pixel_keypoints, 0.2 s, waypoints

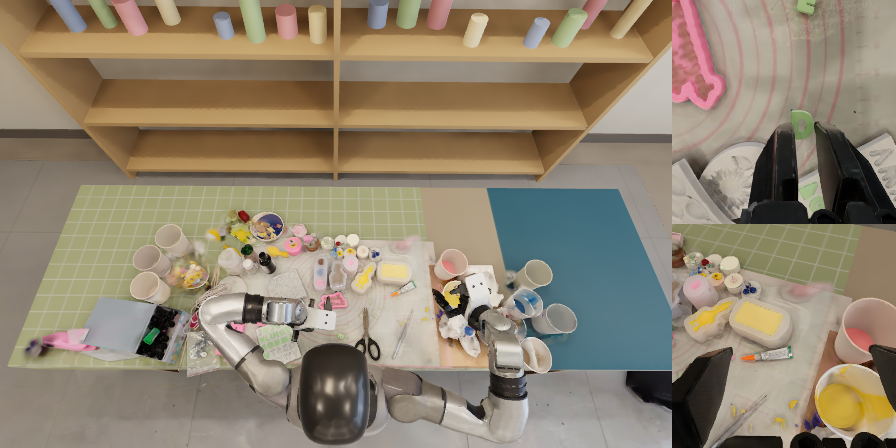R 282 154 837, -30 -38 87, 94 -28 20, 81. L -67 283 940, 24 49 84, -16 87 -47, 11. Camera 1024, 1 -45 -89

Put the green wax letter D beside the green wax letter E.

R646637500595602500631583500 L473632502485657503487646497
